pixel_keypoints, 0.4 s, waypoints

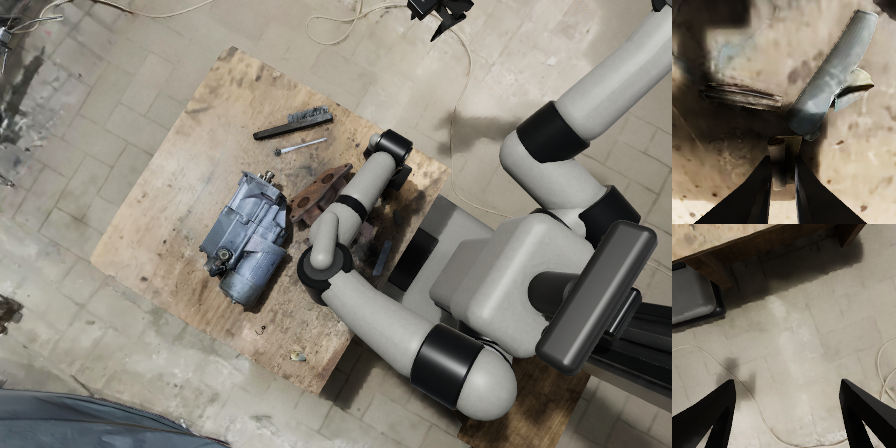R 191 -425 873, -32 34 88, -65 -76 6, 61. L 117 -120 1020, 1 7 100, -84 -54 4, 14. Camera 1021, 0 -7 -100

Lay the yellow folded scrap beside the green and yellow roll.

R621138501602228500575184501 L553414487543425488551433488
